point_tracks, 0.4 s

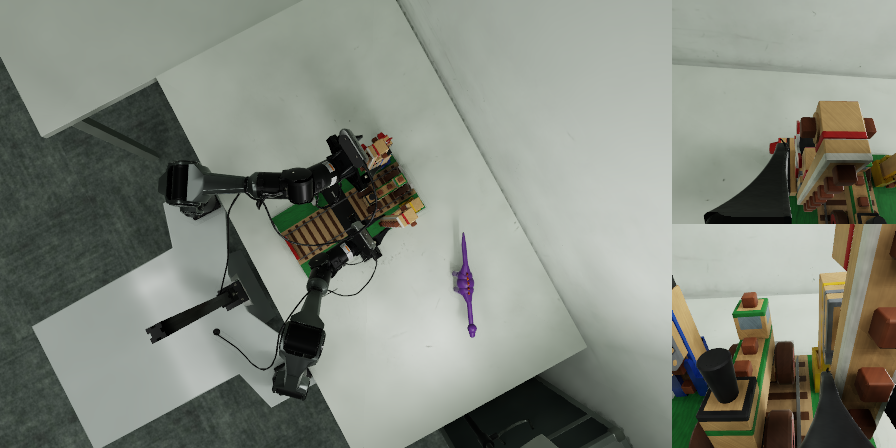R 138 -3 1230, 80 -55 25, 56 83 4, 31. L 75 -169 1032, 69 -40 60, 53 85 -4, 79. Camera 1331, 0 -4 -100
0: (351.3, 246.4, 1.199)
1: (379.1, 215.5, 1.229)
2: (388.9, 230.2, 1.231)
10: (332.6, 170.3, 0.960)
11: (377.8, 171.2, 1.031)
12: (356.0, 136.8, 1.034)

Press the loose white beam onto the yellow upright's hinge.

0: (354.4, 243.0, 1.201)
1: (386.6, 217.7, 1.225)
2: (390.4, 223.5, 1.224)
10: (332.5, 170.3, 0.960)
11: (377.9, 171.4, 1.031)
12: (355.8, 136.7, 1.034)
